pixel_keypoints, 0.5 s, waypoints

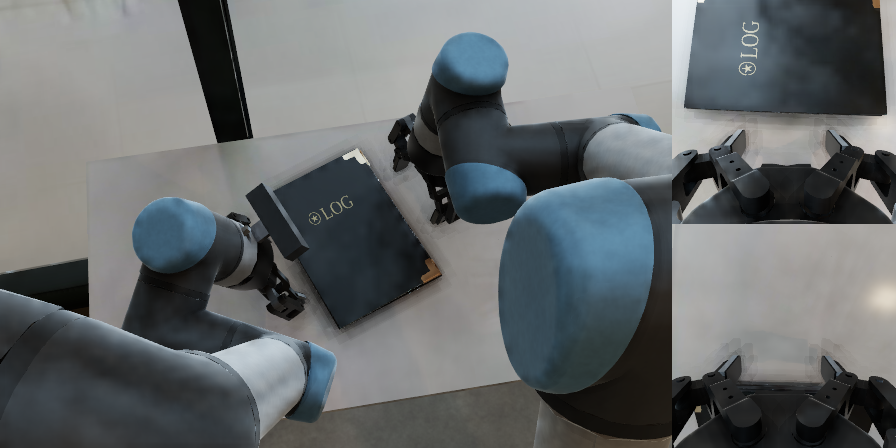R 114 -44 1115, -10 44 89, 52 79 -32, 85. L -73 63 1070, 32 19 93, 52 78 -34, 85. Camera 1029, 0 -39 -92

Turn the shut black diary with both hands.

R594396504556419504598508504 L415546505471615505432520504
